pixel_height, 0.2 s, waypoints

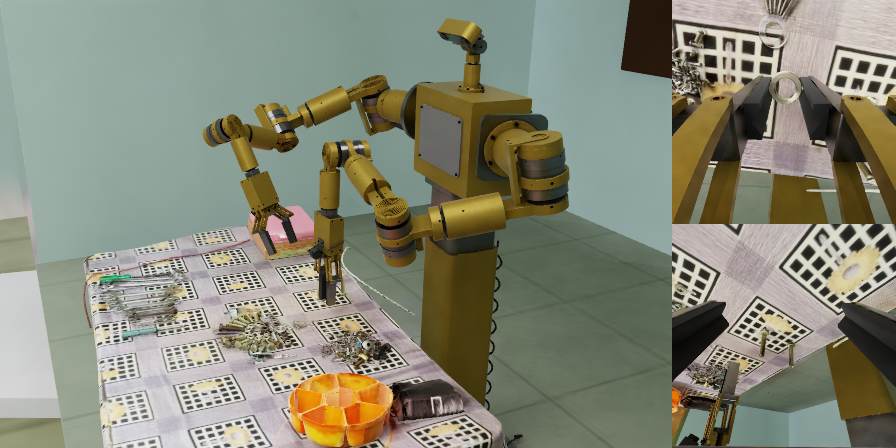R -145 765 1881, 38 90 -23, 51 0 86, 89. L -22 811 1673, -2 100 -1, -48 0 88, 24. Camera 867, 0 34 94, 100 0 0

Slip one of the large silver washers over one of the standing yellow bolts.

R284250101500500500502 L331280087501525501476
